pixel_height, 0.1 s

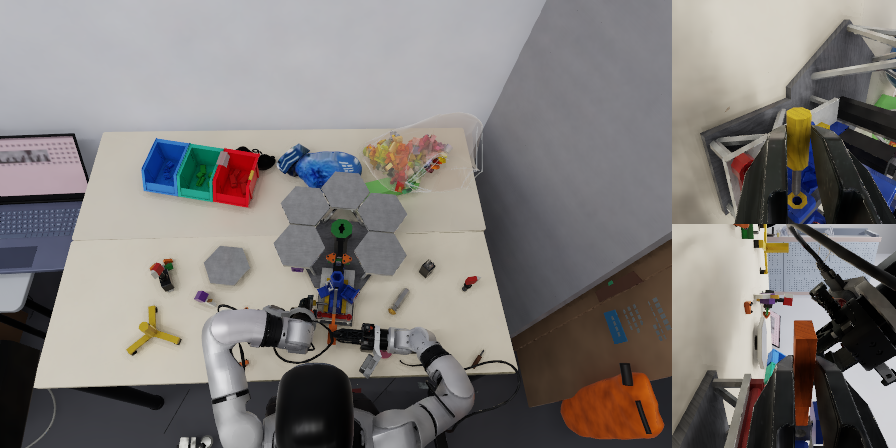R 12 1022 246, -100 0 9, 0 -100 -1, 10. L -59 1019 322, 4 73 68, 8 -68 73, 12. Camera 1102, 1 88 47, 100 -1 0

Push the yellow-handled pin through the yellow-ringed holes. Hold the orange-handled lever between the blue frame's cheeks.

R335333077499499500490 L306304082500500500488
